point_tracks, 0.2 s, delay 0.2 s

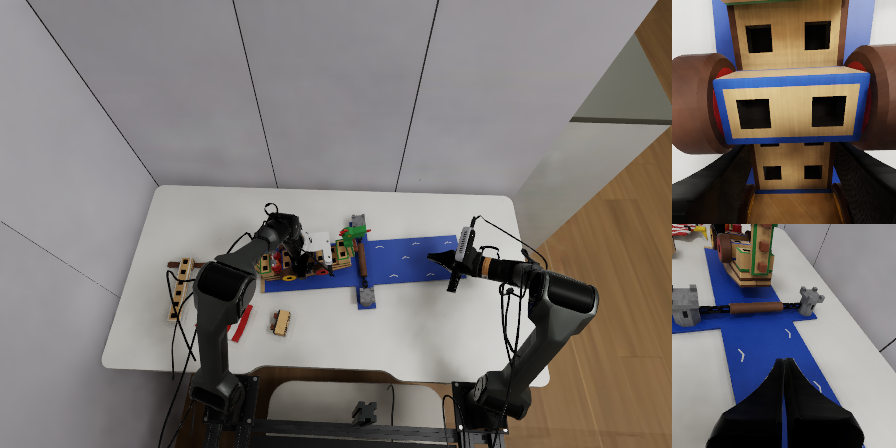R 265 92 1062, -82 -14 55, 31 -92 24, 0. L -85 104 1122, 18 45 87, 12 87 -48, 63. Camera 1089, 0 -48 -88
0: (477.1, 266.0, 0.996)
1: (431.4, 260.8, 1.060)
2: (433.3, 254.0, 1.065)
10: (295.5, 242.9, 1.017)
11: (307.7, 273.3, 1.102)
12: (305.4, 247.0, 1.142)

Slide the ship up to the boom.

0: (477.0, 266.0, 0.996)
1: (431.4, 260.8, 1.060)
2: (433.2, 254.0, 1.065)
10: (320.5, 237.4, 1.011)
11: (332.6, 265.3, 1.100)
12: (330.8, 243.2, 1.132)
